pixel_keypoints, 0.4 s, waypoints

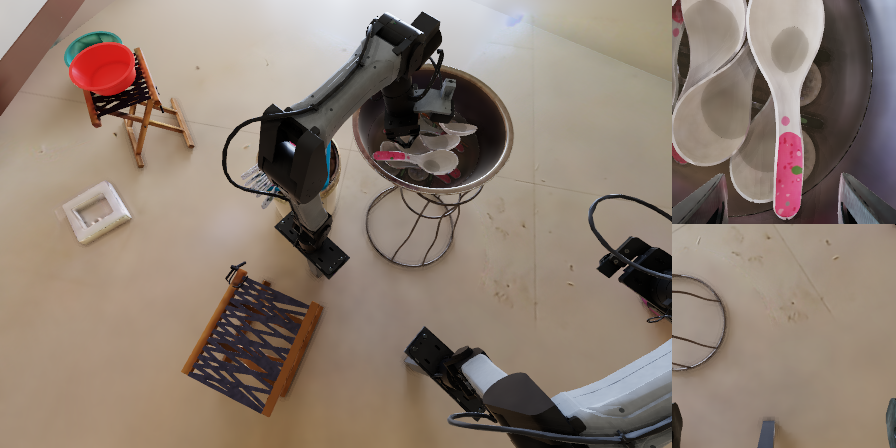R 488 91 501, 32 2 95, 72 64 -25, 98. L 159 -205 692, 34 35 87, -9 93 -35, 55. Camera 1169, 0 -35 -94

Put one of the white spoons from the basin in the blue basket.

L563309502572385500573348498
